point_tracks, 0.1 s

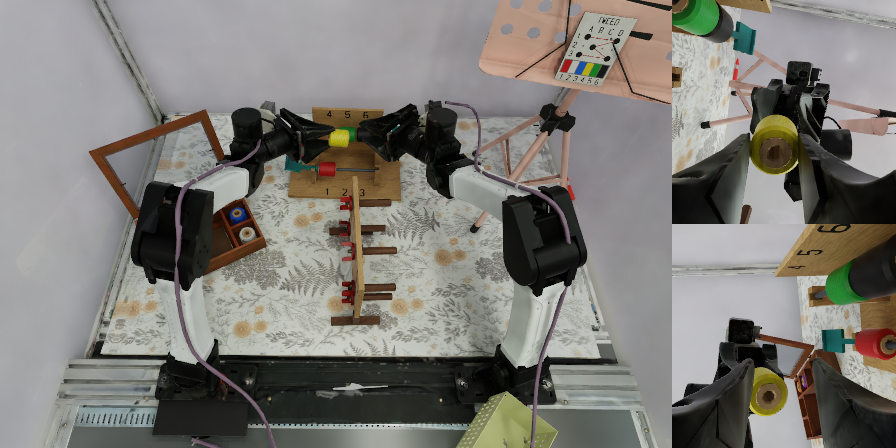R 74 -214 917, -64 -54 55, 22 55 80, 43. L -22 -200 901, 79 -43 43, 8 -63 -77, 37. Camera 896, 1 -50 -87
0: (406.5, 153.8, 0.852)
1: (365.9, 120.0, 0.892)
2: (370.3, 140.2, 0.943)
10: (281.0, 154.4, 0.849)
11: (327.1, 124.8, 0.879)
12: (325.7, 145.2, 0.923)

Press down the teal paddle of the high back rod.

0: (408.6, 142.5, 0.856)
1: (371.9, 118.9, 0.926)
2: (380.6, 129.0, 0.954)
10: (262.2, 130.9, 0.844)
11: (309.5, 111.7, 0.895)
12: (305.5, 126.1, 0.926)
